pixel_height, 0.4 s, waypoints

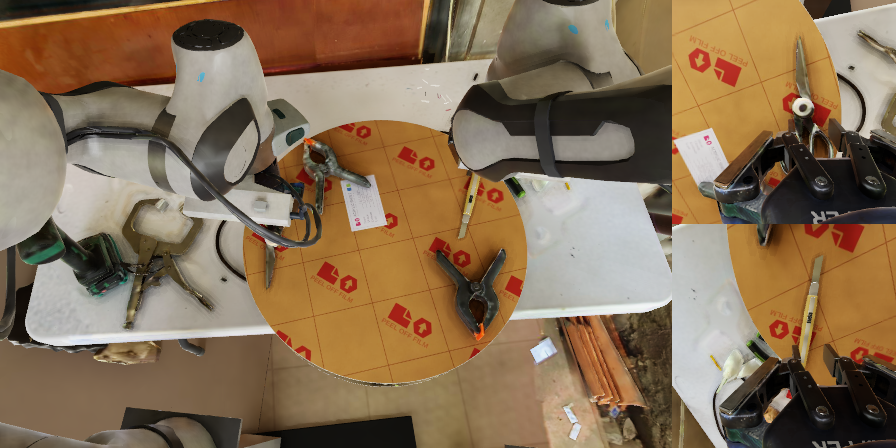R 214 626 380, 2 100 2, -98 2 19, 34. L -144 639 301, -2 99 -13, -99 0 11, 44. Camera 763, -4 91 41, 100 5 0

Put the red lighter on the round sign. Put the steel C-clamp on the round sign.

R476131124497441502501 L224238110506464502499
